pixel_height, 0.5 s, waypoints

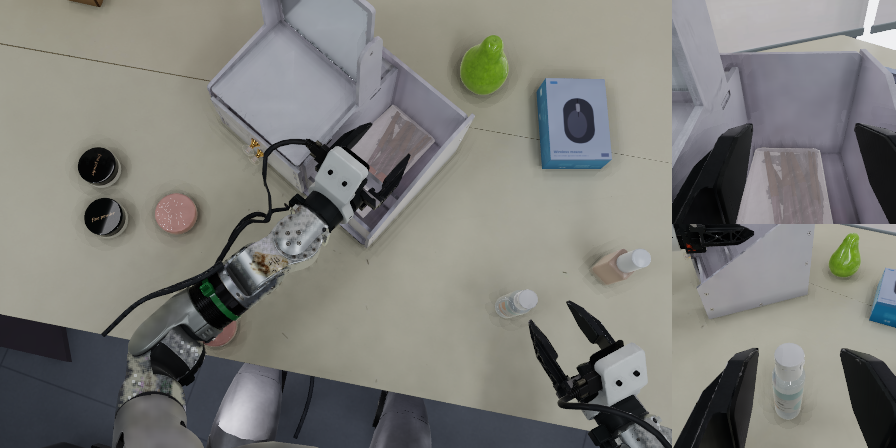R 246 717 53, -41 31 86, 90 2 43, 46. L 60 735 267, 65 11 75, 75 1 -66, 58. Camera 853, 0 98 22, 100 0 0

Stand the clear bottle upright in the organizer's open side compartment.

R552319134500499500500 L292211142481469481499
